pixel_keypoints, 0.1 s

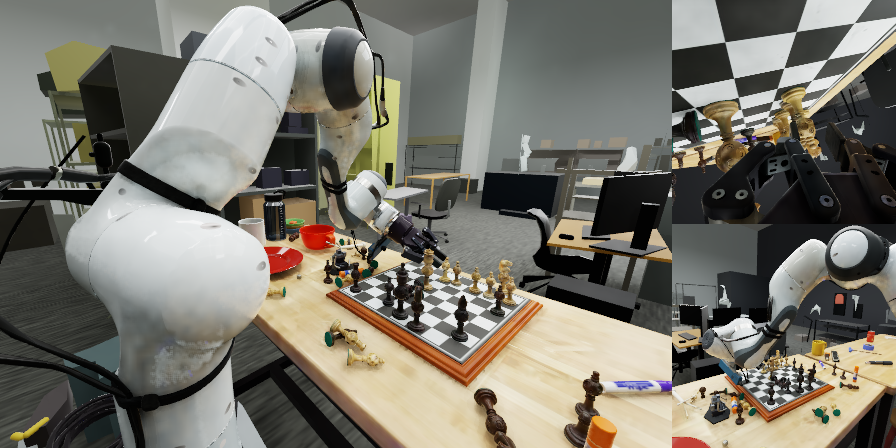R 288 100 771, 73 61 -29, 64 -49 59, 34. Camera 370, 0 -97 -25

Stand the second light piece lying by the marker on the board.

R561484473592531473599519468
